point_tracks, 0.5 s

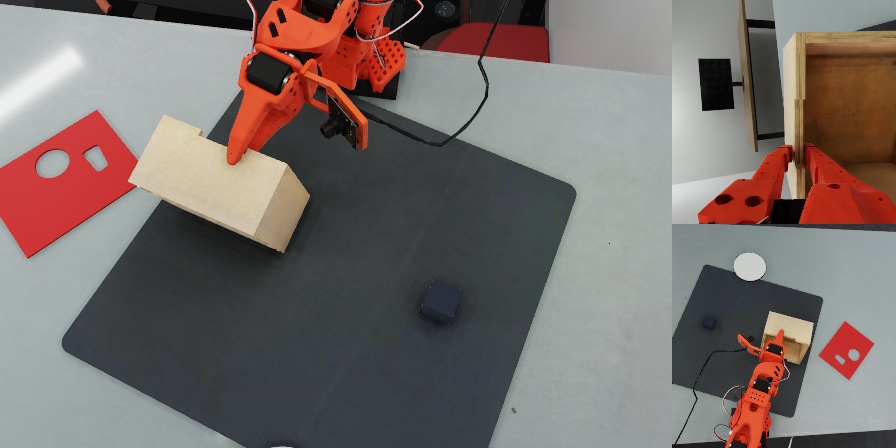R -85 -61 443, -48 87 -6, 15 15 98, 7. Camera 514, -1 -41 -91
0: (304.3, 30.8, 0.450)
1: (229.4, 147.0, 0.430)
2: (240.0, 156.2, 0.456)

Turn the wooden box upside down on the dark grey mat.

0: (308.2, 20.3, 0.450)
1: (235.9, 139.2, 0.437)
2: (245.9, 146.5, 0.461)
